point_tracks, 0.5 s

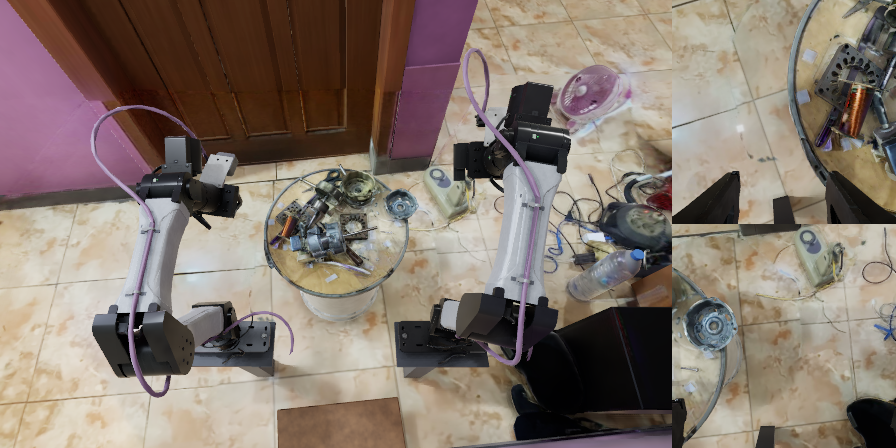R 291 -117 779, 5 -5 100, 100 -1 -5, 90. L -237 -51 878, 20 1 98, 97 16 -20, 38. Camera 968, -2 -45 -89
0: (505.4, 157.6, 0.659)
1: (454.5, 165.5, 0.782)
2: (510.7, 164.5, 0.776)
10: (200.9, 196.8, 0.760)
11: (241.7, 203.1, 0.872)
12: (218.1, 199.2, 0.884)

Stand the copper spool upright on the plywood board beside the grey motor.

10: (223.0, 209.8, 0.798)
11: (262.9, 213.0, 0.905)
12: (241.4, 207.6, 0.921)
